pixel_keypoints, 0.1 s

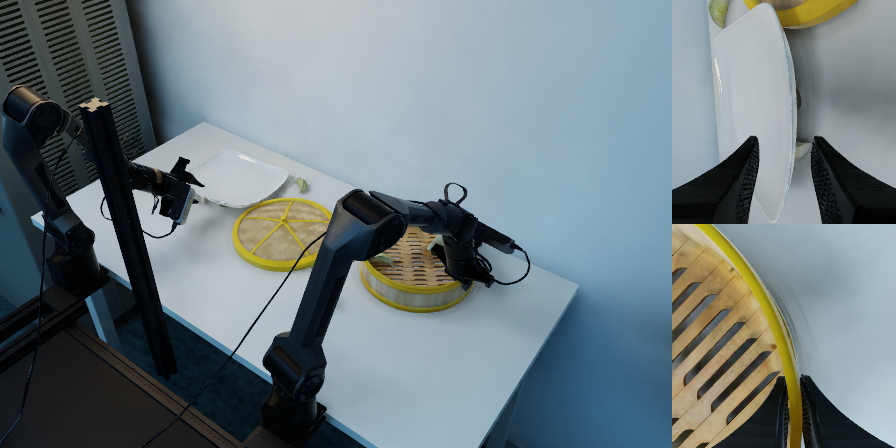R 273 124 1309, 24 59 77, 69 45 -56, 8. L -341 -77 1501, 52 14 84, -35 93 6, 34. Camera 978, 0 -77 -63

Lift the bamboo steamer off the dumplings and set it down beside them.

R623535497624578496632586499 L324439500358467500365440500
